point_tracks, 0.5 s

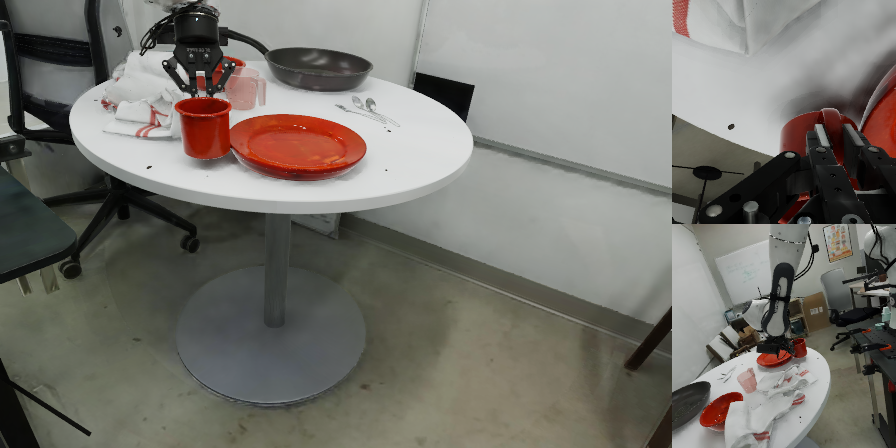R -238 -206 825, 6 100 7, 96 -8 27, 13. Camera 361, 10 -84 -53
0: (197.9, 41.4, 0.816)
1: (194.1, 109.8, 0.820)
2: (213.0, 109.5, 0.829)

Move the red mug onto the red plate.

0: (217.3, -10.7, 0.745)
1: (215.9, 67.0, 0.789)
2: (227.9, 67.2, 0.794)
